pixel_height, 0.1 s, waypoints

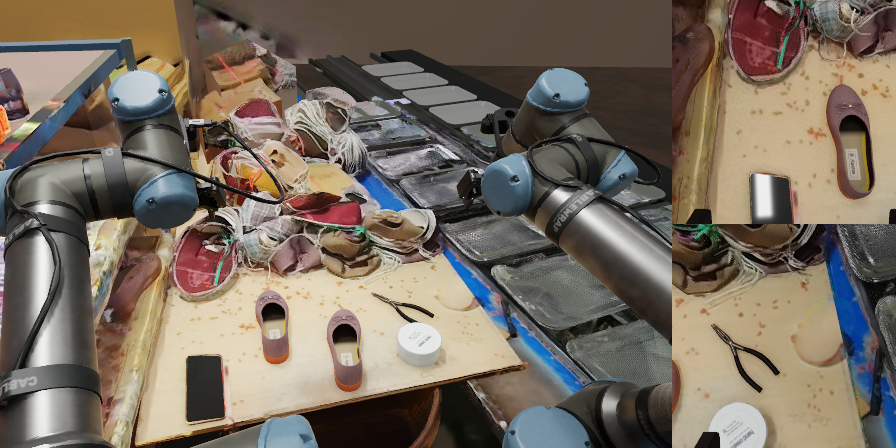R 297 501 857, -7 87 48, 99 1 12, 87. L -265 475 762, -6 87 49, 99 -2 15, 88. Camera 910, 0 54 84, 100 0 0

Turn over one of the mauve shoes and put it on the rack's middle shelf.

R418250294491503501500
